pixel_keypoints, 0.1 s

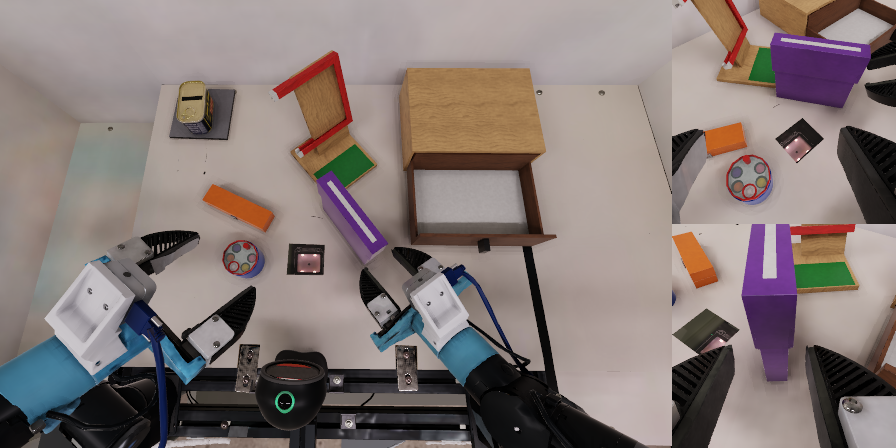R 77 68 491, -49 -54 68, 82 -55 15, 49. L -150 57 385, 55 -44 71, 75 64 -19, 92. Camera 585, -1 -28 -96

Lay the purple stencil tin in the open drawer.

R591633542523572532557534534 L282665500414614499352522501
